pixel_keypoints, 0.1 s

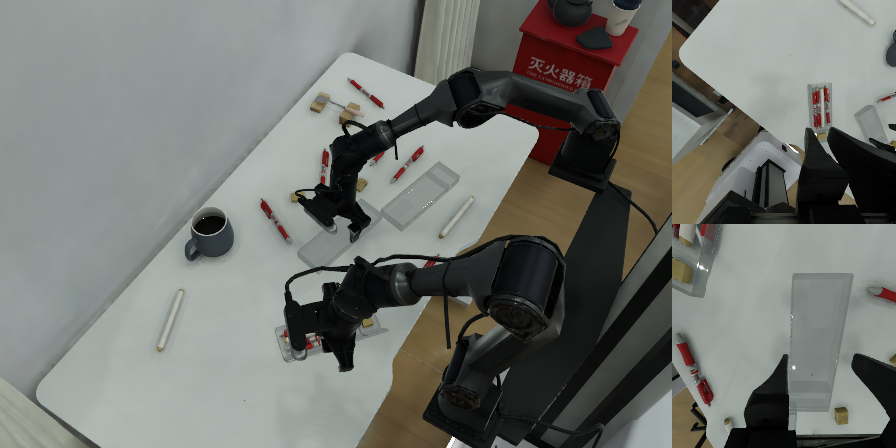R 8 5 1446, -4 63 78, -73 -55 40, 83. L -16 197 1104, -23 47 85, -20 -88 43, 23. Camera 1232, 0 -58 -82

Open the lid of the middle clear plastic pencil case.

R508458508523531507487491509 L508636500488653501493693499
